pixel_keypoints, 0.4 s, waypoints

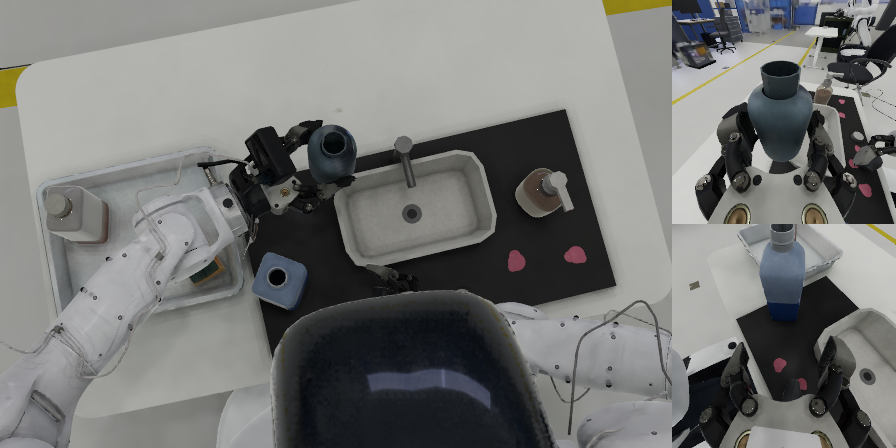R 32 116 1235, -85 -18 49, 29 -95 14, 102. L -3 -96 1141, 86 -48 16, 50 86 -12, 73. Camera 1348, 0 -15 -99

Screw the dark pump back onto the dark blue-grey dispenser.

R616648490537680504557570502 L421456500508420502488371498
